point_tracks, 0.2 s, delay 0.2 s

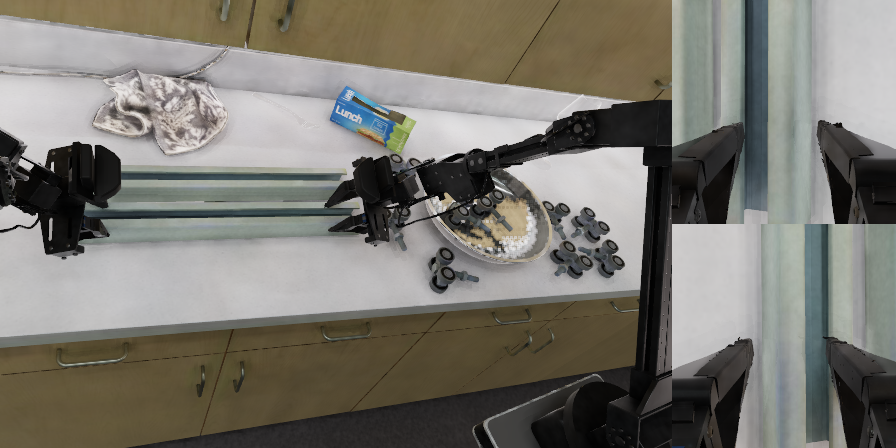R -7 -14 891, -78 27 57, -15 -96 25, 42. L -358 -8 744, 15 25 96, 13 95 -27, 42. Camera 710, 30 -61 -73
0: (387.0, 196.8, 0.823)
1: (334.8, 232.6, 0.884)
2: (329.9, 200.4, 0.899)
10: (47.0, 195.0, 0.629)
11: (103.0, 238.4, 0.736)
12: (102.9, 199.9, 0.752)

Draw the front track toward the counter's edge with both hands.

0: (387.7, 200.9, 0.830)
1: (336.0, 236.6, 0.890)
2: (331.3, 204.9, 0.906)
10: (49.5, 199.6, 0.636)
11: (104.8, 243.0, 0.741)
12: (104.7, 205.1, 0.759)
